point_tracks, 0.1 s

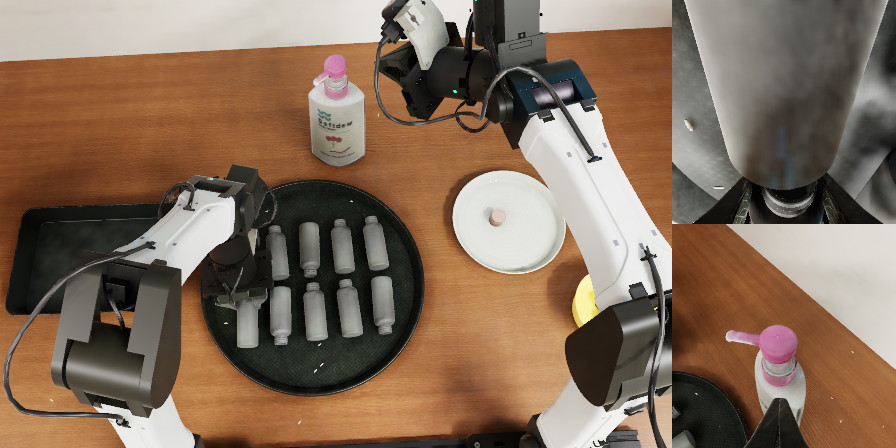R 61 -201 715, -70 -26 67, 57 -76 30, 0. L -140 124 888, 5 63 77, 99 -12 4, 31. Camera 891, -2 -37 -93
0: (464.0, 74.1, 0.635)
1: (379.7, 71.6, 0.712)
2: (388.3, 60.9, 0.718)
10: (232.9, 258.4, 0.795)
11: (263.3, 300.7, 0.889)
12: (231.3, 304.7, 0.887)

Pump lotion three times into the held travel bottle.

0: (463.9, 74.4, 0.635)
1: (379.7, 71.8, 0.712)
2: (388.4, 61.1, 0.718)
10: (229.4, 252.5, 0.770)
11: (251.2, 297.3, 0.864)
12: (238.3, 298.9, 0.864)
